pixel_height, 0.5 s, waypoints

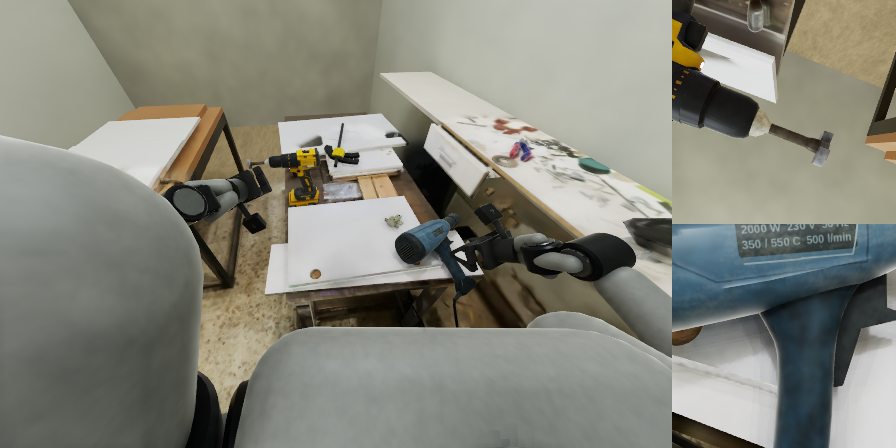R 358 468 345, -29 76 58, 90 1 43, 89. L -231 367 476, 1 53 85, -91 36 -21, 90. Base. Camera 605, 1 73 68, 100 -1 0

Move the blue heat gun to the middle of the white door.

R467249135500501499499 L251187238500500500500 B500500500
